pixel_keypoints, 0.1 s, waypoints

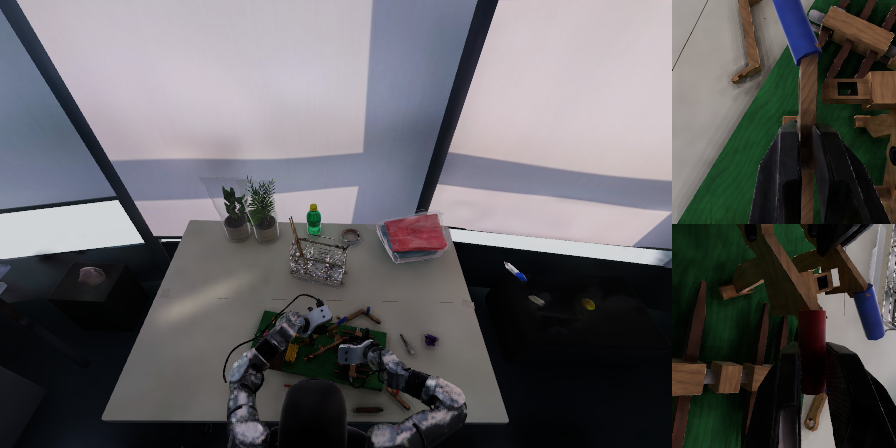R 46 362 1002, -49 -4 87, 3 -100 -3, 13. L -29 342 1035, 63 34 70, 33 71 -63, 8. Camera 1073, 3 -69 -73

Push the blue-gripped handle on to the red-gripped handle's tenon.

R537694499514677499515667499 L465654496492663499491655493
